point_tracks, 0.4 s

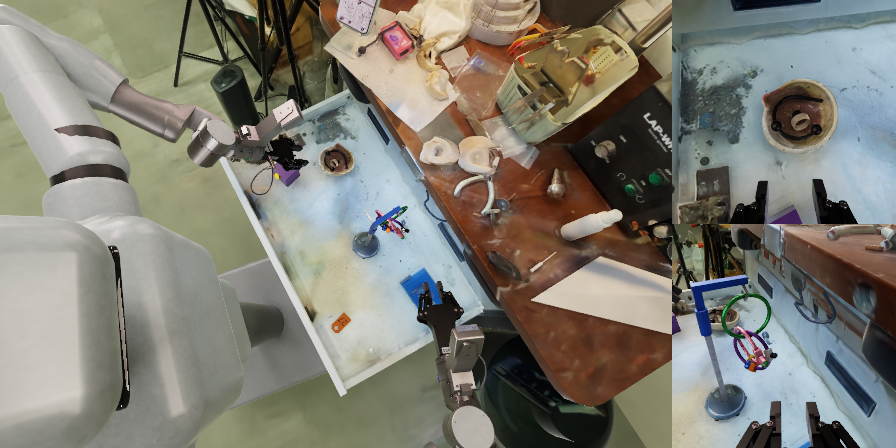R 204 134 726, -8 -83 56, 100 -8 2, 20. L -92 -176 891, 61 -4 79, 38 89 -25, 37. Camera 924, 0 -25 -97
0: (448.0, 346.3, 0.659)
1: (423.6, 288.7, 0.726)
2: (442.5, 287.1, 0.727)
10: (264.3, 149.4, 0.796)
11: (304.4, 165.0, 0.883)
12: (296.6, 146.4, 0.898)

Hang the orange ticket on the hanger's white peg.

0: (448.1, 346.3, 0.659)
1: (423.7, 288.7, 0.726)
2: (442.6, 287.1, 0.727)
10: (272.1, 161.8, 0.802)
11: (315.6, 176.9, 0.875)
12: (310.5, 156.6, 0.889)
